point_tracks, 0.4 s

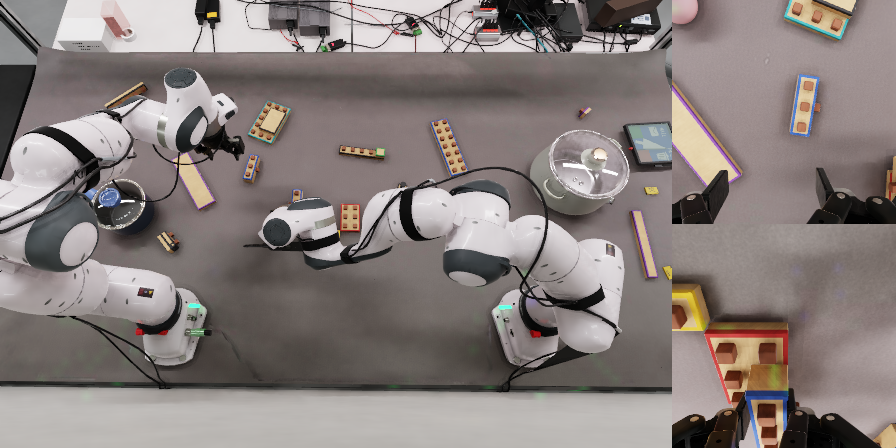R -129 -43 1262, 3 -18 98, -100 -2 2, 32. L -336 -202 1184, 1 34 94, 100 3 -2, 76. Camera 1214, -1 -34 -94
0: (290.8, 216.7, 1.144)
1: (304.1, 210.7, 1.261)
2: (288.0, 210.5, 1.263)
10: (212.7, 135.5, 1.071)
11: (240.7, 157.8, 1.183)
12: (209.3, 157.1, 1.185)

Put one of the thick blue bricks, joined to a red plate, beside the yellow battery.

0: (290.9, 216.7, 1.144)
1: (305.7, 210.8, 1.261)
2: (286.1, 210.5, 1.262)
10: (212.8, 135.5, 1.071)
11: (240.6, 157.8, 1.183)
12: (209.4, 157.1, 1.185)
